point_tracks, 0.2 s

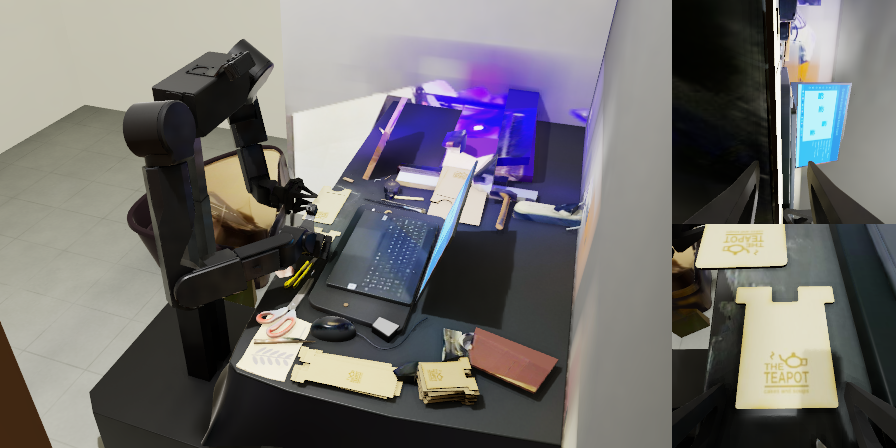R -63 63 1772, 26 16 95, 94 19 -29, 85. L -70 -74 1983, 95 17 -25, 0 -82 -57, 34. Camera 1063, 0 -83 -56
0: (300.4, 240.5, 1.658)
1: (296.8, 242.4, 1.788)
2: (331.0, 249.9, 1.757)
10: (279.2, 194.8, 2.014)
11: (314.0, 193.6, 1.968)
12: (314.4, 208.0, 1.999)

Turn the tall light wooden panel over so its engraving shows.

0: (300.1, 236.0, 1.648)
1: (296.2, 238.3, 1.778)
2: (331.0, 245.9, 1.747)
10: (275.5, 194.3, 2.017)
11: (310.1, 193.0, 1.971)
12: (310.6, 207.6, 2.003)
